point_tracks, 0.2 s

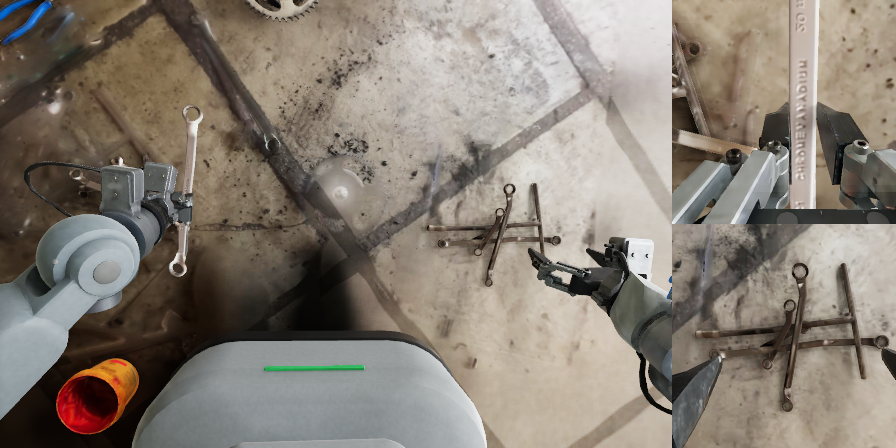R 374 43 610, -5 -40 92, 100 1 6, 101. L -285 -55 688, -3 -31 95, 99 12 7, 17. Camera 789, 6 4 -100
0: (611.0, 290.0, 0.500)
1: (523.0, 249.6, 0.606)
2: (592.3, 249.7, 0.613)
10: (158.7, 213.1, 0.574)
11: (196.2, 196.3, 0.690)
12: (176.4, 193.8, 0.687)

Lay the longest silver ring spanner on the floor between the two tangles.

0: (611.0, 290.0, 0.500)
1: (523.0, 249.6, 0.607)
2: (592.4, 249.7, 0.614)
10: (201.1, 203.1, 0.578)
11: (226.5, 188.2, 0.693)
12: (215.9, 187.4, 0.691)
